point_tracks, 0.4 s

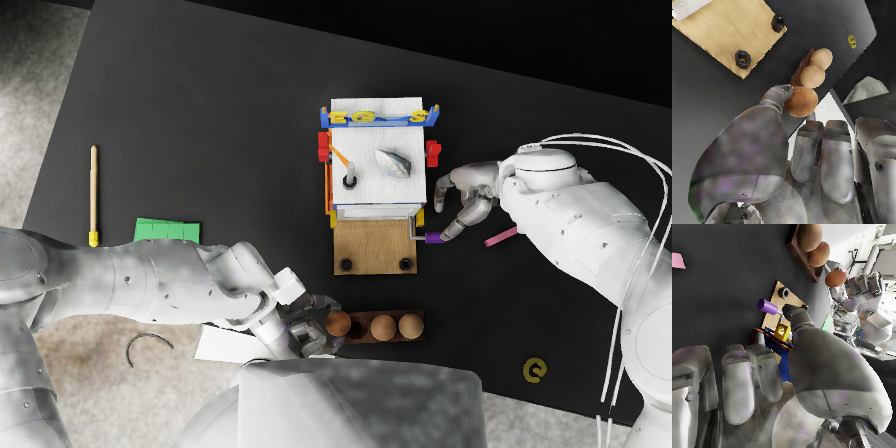R 190 -3 947, -28 65 71, 2 74 -67, 51, tips -52 -65 200, -49 -128 201, -24 -78 96, -5 -82 91, 16 -87 80. L 2 166 934, 90 -8 44, 9 100 -1, 37, tips -47 72 198, -46 119 198, -25 77 99, -5 79 94, 14 83 85. Camera 1012, 0 -15 -99
0: (479.5, 171.8, 0.863)
1: (444.0, 207.1, 0.971)
2: (450.3, 237.7, 0.923)
3: (-0.052, -0.065, 0.200)
4: (-0.049, -0.128, 0.201)
5: (-0.024, -0.078, 0.096)
6: (-0.005, -0.082, 0.091)
7: (0.016, -0.087, 0.080)
10: (270.2, 334.1, 0.882)
11: (339.0, 339.1, 0.934)
12: (336.0, 305.6, 0.934)
13: (-0.047, 0.072, 0.198)
14: (-0.046, 0.119, 0.198)
15: (-0.025, 0.077, 0.099)
16: (-0.005, 0.079, 0.094)
17: (0.014, 0.083, 0.085)

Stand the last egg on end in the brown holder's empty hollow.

0: (479.5, 171.8, 0.863)
1: (443.8, 206.5, 0.972)
2: (450.3, 238.3, 0.922)
3: (-0.052, -0.066, 0.200)
4: (-0.049, -0.127, 0.201)
10: (292.4, 346.6, 0.883)
11: (362.1, 341.3, 0.928)
12: (355.6, 315.5, 0.934)
